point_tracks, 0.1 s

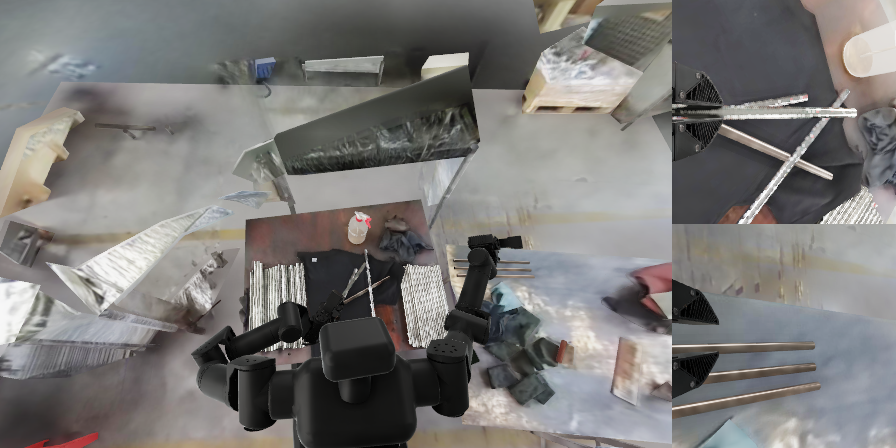R 714 145 1313, 62 27 74, -3 95 -32, 26. L 11 323 1225, 35 -13 93, 81 53 -24, 14. Camera 1336, 0 -42 -91
0: (490.1, 251.3, 1.224)
1: (495.5, 251.6, 1.321)
2: (497.0, 261.8, 1.306)
10: (327.7, 313.5, 1.114)
11: (342.0, 304.0, 1.221)
12: (335.4, 299.2, 1.229)

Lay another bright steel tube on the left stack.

0: (490.1, 251.2, 1.224)
1: (495.5, 251.4, 1.321)
2: (497.0, 261.8, 1.306)
10: (314.2, 317.7, 1.107)
11: (326.4, 305.1, 1.218)
12: (322.2, 302.9, 1.222)
